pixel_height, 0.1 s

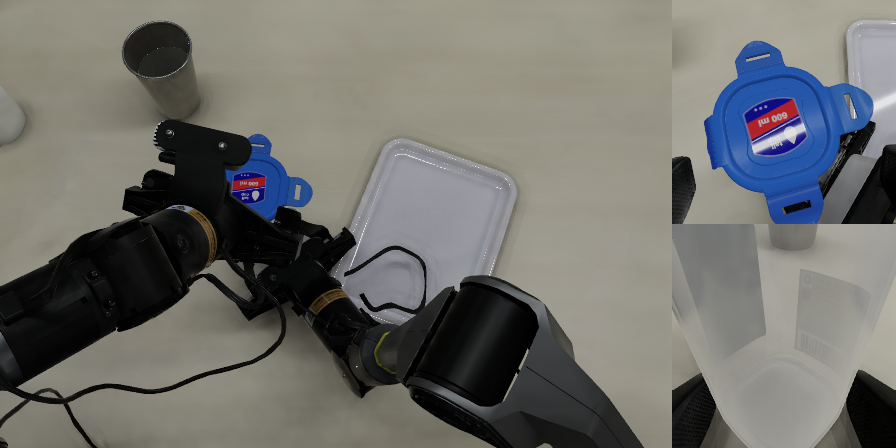R -85 761 262, -55 37 75, 81 -1 59, 69. L -98 576 235, 17 82 55, 96 0 -30, 99. Camera 782, 0 94 35, 100 0 0

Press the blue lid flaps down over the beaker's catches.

R271240021500500500489 L237204215500485501501
